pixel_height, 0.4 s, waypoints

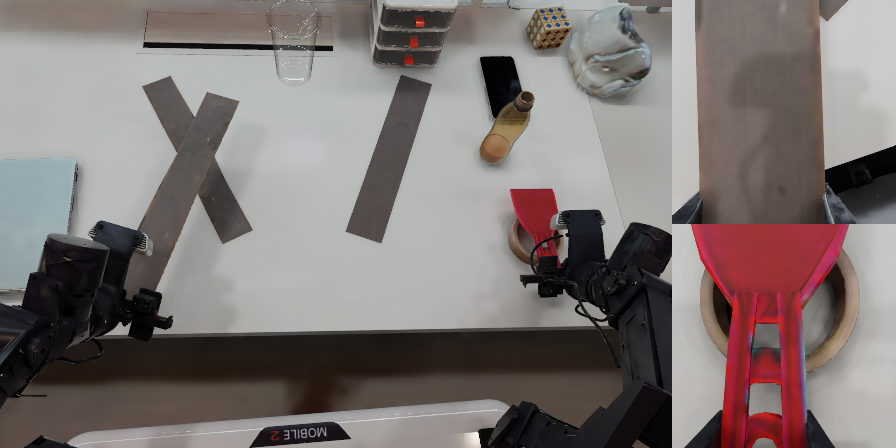R 408 806 299, -5 86 51, 100 2 7, 36. L -226 729 216, 12 88 45, 96 0 -27, 57. Camera 859, 7 91 41, 100 -7 0

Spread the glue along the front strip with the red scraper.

R549269034502502499483 L131294132502500499487
